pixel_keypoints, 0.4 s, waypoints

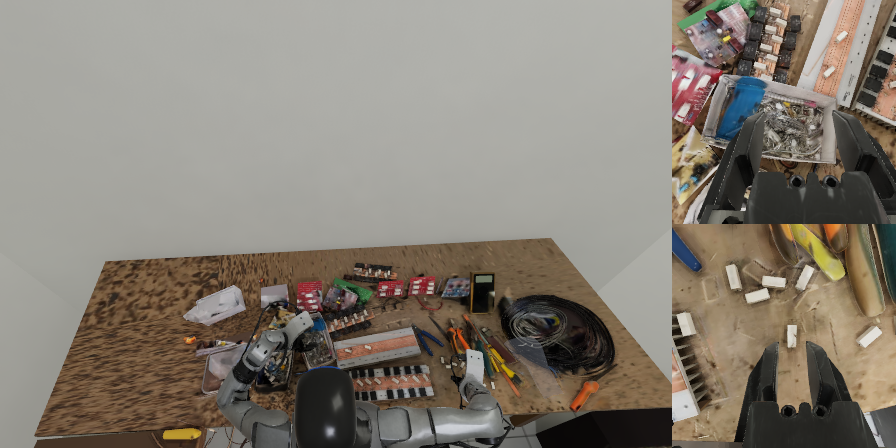R 407 507 1011, 12 24 96, 97 18 -17, 22. L -77 361 1000, 65 17 74, 52 61 -60, 54. Camera 1134, -2 -68 -74

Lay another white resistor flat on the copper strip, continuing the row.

R633750526615731525632737522 L447674500483684497470652503
